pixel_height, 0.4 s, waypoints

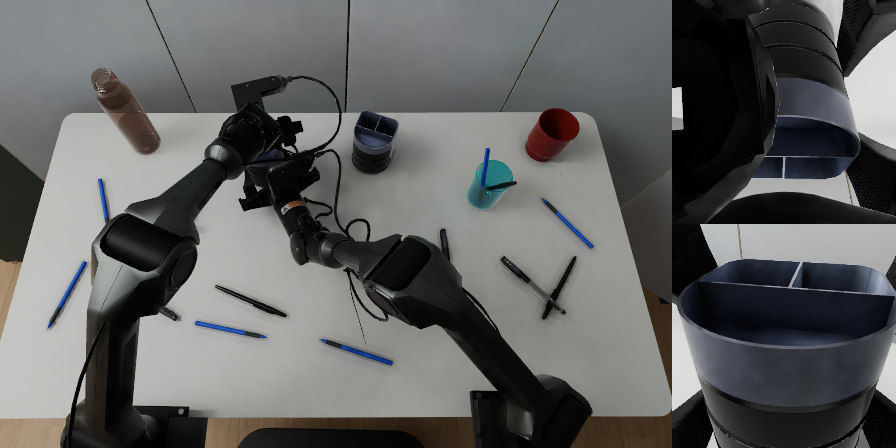R -138 812 480, -43 25 87, 90 1 44, 80. L -150 764 512, -14 86 49, -96 0 -29, 81. Camera 863, 0 92 40, 100 0 0

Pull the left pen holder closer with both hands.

R257197058503502501494 L247170108503501501495
